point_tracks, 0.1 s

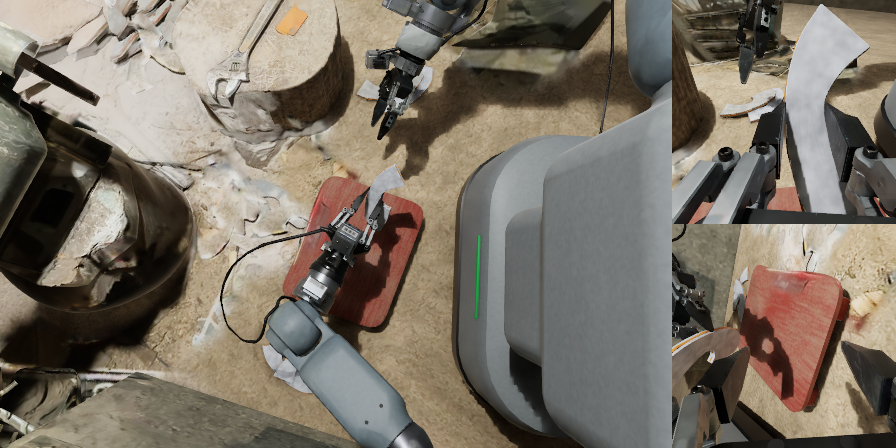R 83 -192 891, -39 78 49, -11 -57 82, 69. L 75 -57 853, 50 -83 25, 86 49 -11, 28. Camera 1058, -1 -9 -100
0: (404.2, 73.3, 0.832)
1: (381.0, 138.3, 0.855)
2: (373.0, 121.1, 0.928)
10: (343.6, 246.5, 0.823)
11: (385.1, 200.6, 0.850)
12: (363.7, 188.7, 0.855)

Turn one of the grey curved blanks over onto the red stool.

0: (410.7, 62.0, 0.846)
1: (392.0, 127.0, 0.895)
2: (384.1, 103.7, 0.957)
10: (340.2, 245.3, 0.835)
11: (379.9, 208.3, 0.887)
12: (372.7, 201.6, 0.887)
